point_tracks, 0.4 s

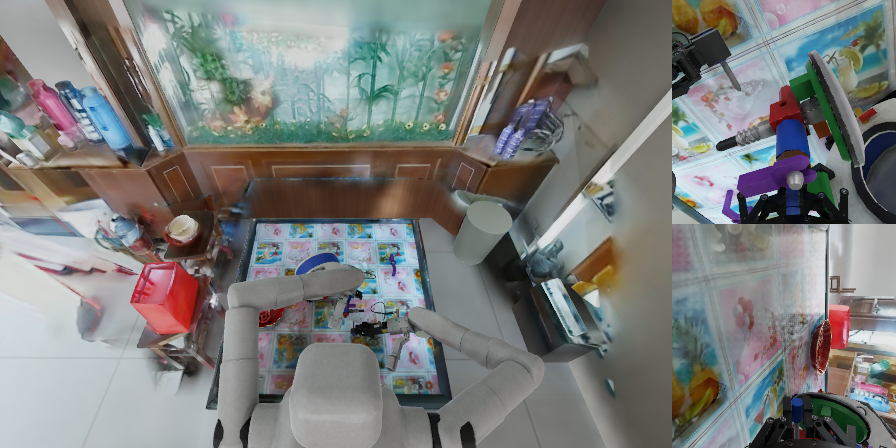R 70 403 1144, -89 26 36, -44 -62 -65, 10. L 59 277 1198, 9 41 91, -93 -29 22, 11. Camera 1237, 1 -64 -77
0: (385.5, 327.5, 1.100)
1: (356.5, 333.4, 1.154)
2: (353.2, 330.2, 1.134)
10: (349.6, 288.0, 1.089)
11: (347.4, 293.4, 1.201)
12: (354.9, 296.1, 1.194)

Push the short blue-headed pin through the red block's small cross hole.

0: (380.2, 325.7, 1.120)
1: (349.3, 330.4, 1.154)
2: (347.8, 328.5, 1.139)
10: (349.6, 287.9, 1.089)
11: (348.7, 293.8, 1.200)
12: (353.5, 295.6, 1.195)
